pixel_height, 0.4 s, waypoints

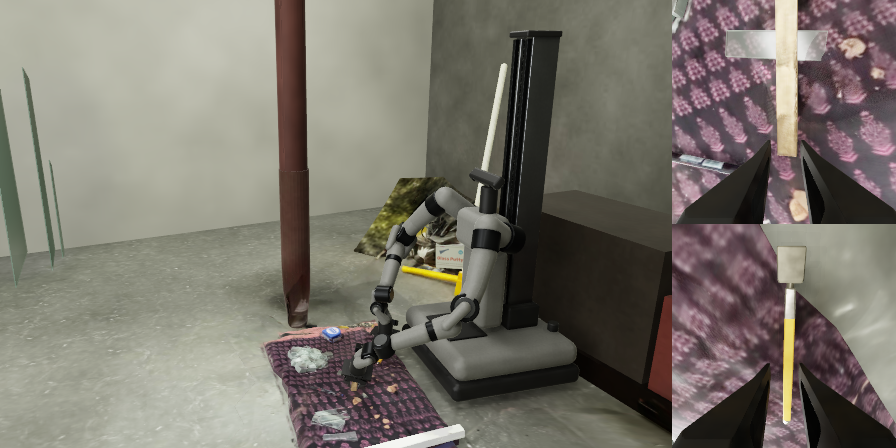R 189 1104 1945, -1 100 0, 92 1 -39, 27. L 63 1089 1696, -11 91 39, 98 17 -12, 29. Camera 1116, 0 29 96, 100 0 0

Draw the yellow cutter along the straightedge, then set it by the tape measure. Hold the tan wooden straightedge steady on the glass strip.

R384352013500500500499 L354385025500500500496
